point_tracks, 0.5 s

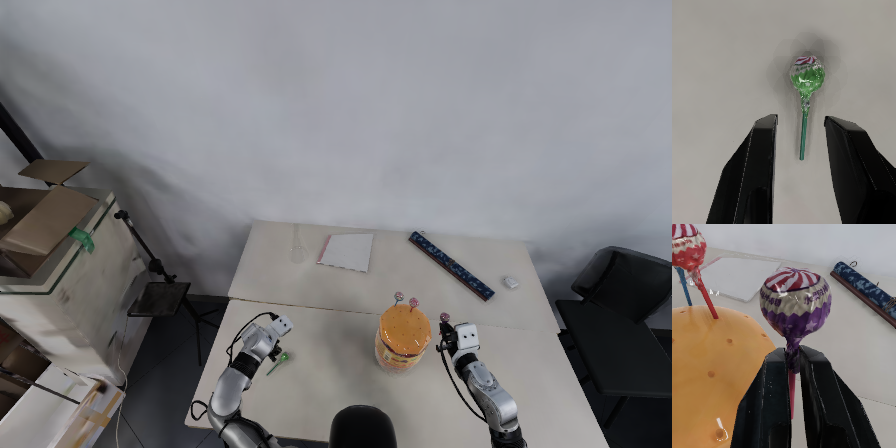R 292 276 856, -21 -50 84, 98 -14 16, 4. L -184 383 970, 21 51 84, 70 52 -49, 21. Camera 1064, 3 -69 -72
0: (468.8, 364.6, 0.755)
1: (439.8, 326.8, 0.854)
2: (447.8, 325.1, 0.858)
10: (260.2, 341.0, 0.870)
11: (280.1, 353.5, 0.960)
12: (272.1, 344.0, 0.980)

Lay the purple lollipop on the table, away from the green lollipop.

0: (482.3, 374.8, 0.762)
1: (453.6, 344.6, 0.876)
2: (460.4, 343.7, 0.878)
10: (260.2, 341.1, 0.870)
11: (280.2, 353.6, 0.960)
12: (272.0, 344.0, 0.980)
